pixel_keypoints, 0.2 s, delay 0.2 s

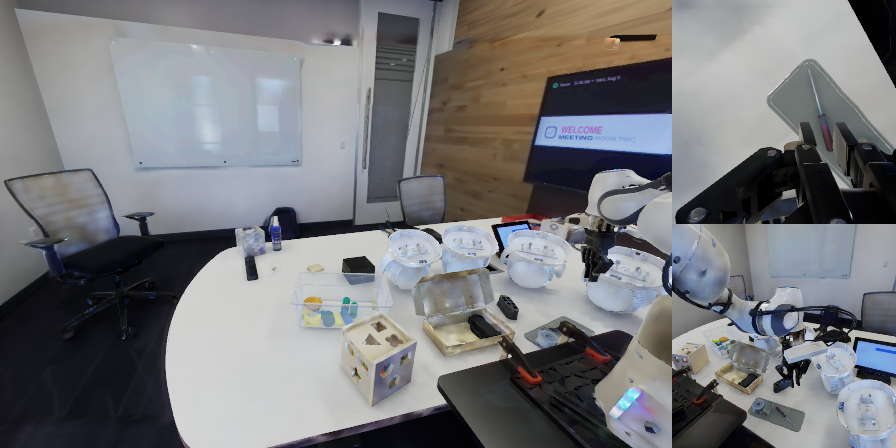R 841 172 891, 9 95 30, -31 31 -90, 21. Camera 655, 3 -94 -35

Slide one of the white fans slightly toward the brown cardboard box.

R764524520757567522758574539
